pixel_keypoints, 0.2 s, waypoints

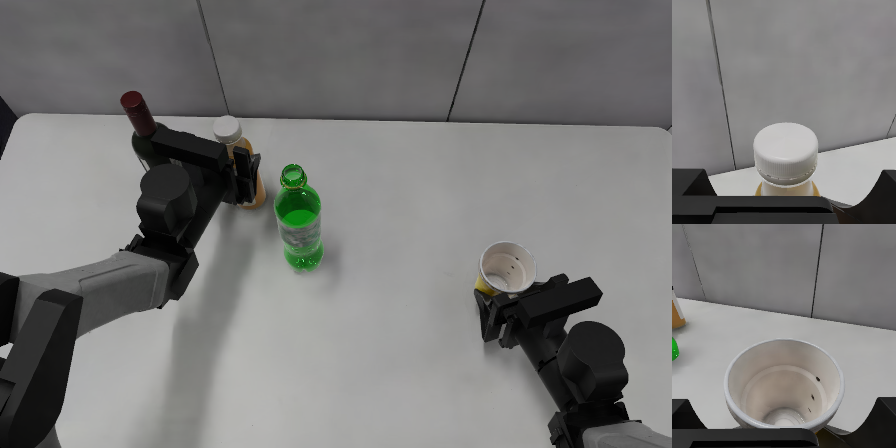R 232 97 784, -30 -70 64, 95 -28 14, 52. L -149 -104 837, 32 -78 54, 95 27 -17, 49. Camera 796, -1 -47 -89

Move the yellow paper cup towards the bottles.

R704706499637609498680588498 L372482506426403506392387504
